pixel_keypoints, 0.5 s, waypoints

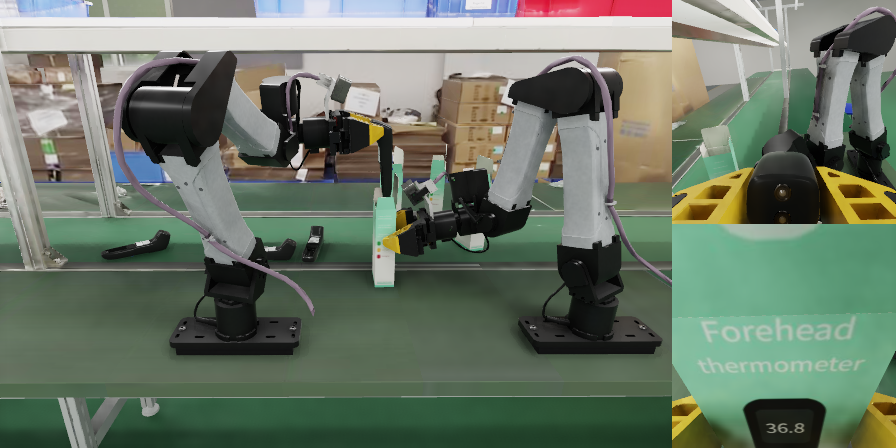R 103 21 857, -98 17 6, 0 -35 94, 66. L 73 -174 784, 100 -7 2, 5 40 -92, 34. Camera 420, 0 -94 -35

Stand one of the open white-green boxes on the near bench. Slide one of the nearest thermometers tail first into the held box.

R610501500553527504549505497 L477421532539418550538415510
